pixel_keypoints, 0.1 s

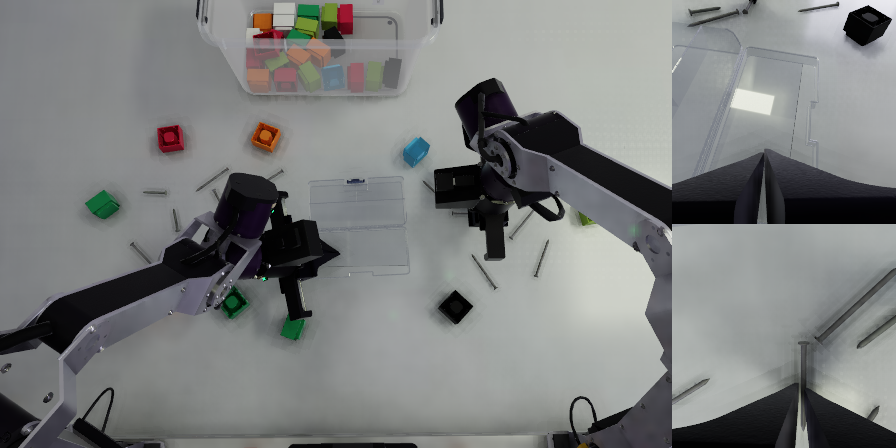R 198 -18 762, 1 24 97, 0 -97 24, 2. L -7 41 750, 68 2 73, 21 95 -23, 0. Camera 751, -2 -24 -97

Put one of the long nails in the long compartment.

R662444498639493499639475498 L427551507494560507491540508
